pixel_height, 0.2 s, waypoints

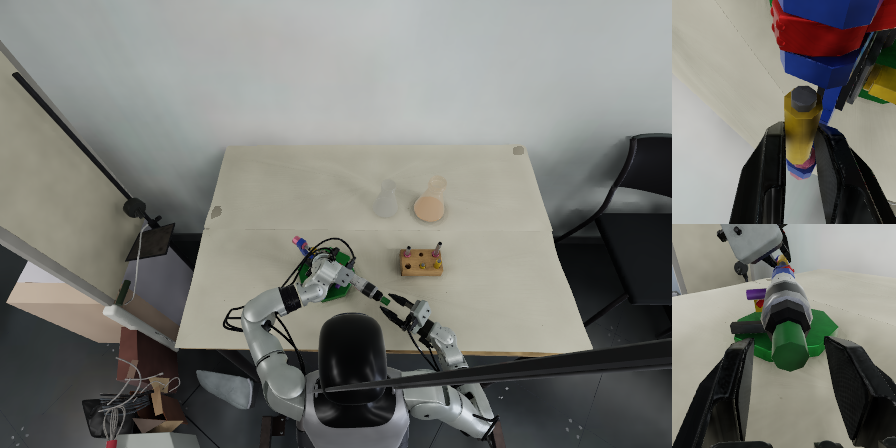R 116 954 343, -80 -4 59, 59 6 80, 40. L -66 932 477, -13 76 64, -56 47 -68, 15. Camera 1053, -2 85 53, 100 3 0

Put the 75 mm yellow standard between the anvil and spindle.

R388303099500500500501 L322258111500499500485
